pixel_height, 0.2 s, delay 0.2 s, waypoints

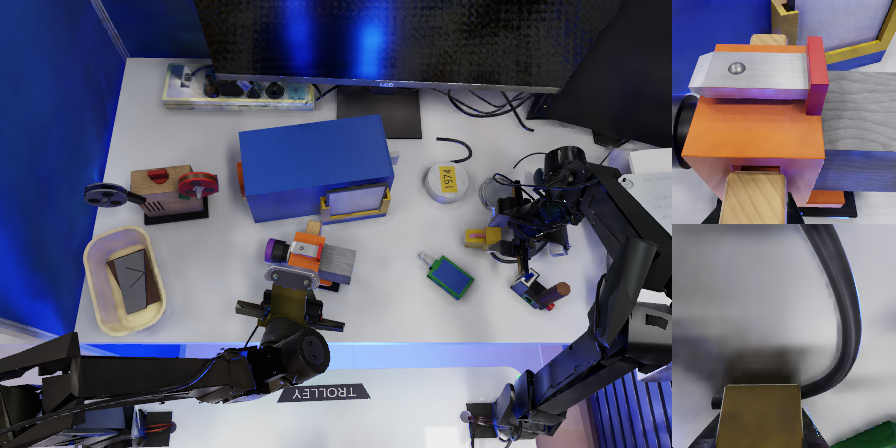R 306 834 303, -32 95 3, -6 1 -100, 34. L -37 798 208, 19 50 85, 98 -2 -21, 24. Camera 856, 2 93 37, 100 -3 0

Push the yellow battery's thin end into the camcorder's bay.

R478241053500501500466 L301284058500500500476
